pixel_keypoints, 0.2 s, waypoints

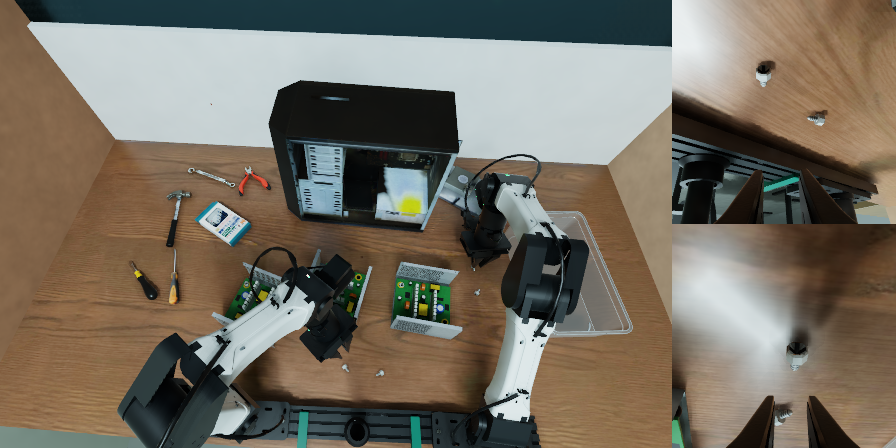R 365 101 895, 4 74 68, 100 -8 3, 16. L 12 269 734, 36 71 60, 73 -61 30, 17. Camera 870, 0 -50 -87

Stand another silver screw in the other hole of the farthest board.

R654504496635552502646551501 L489658549513698538502712540
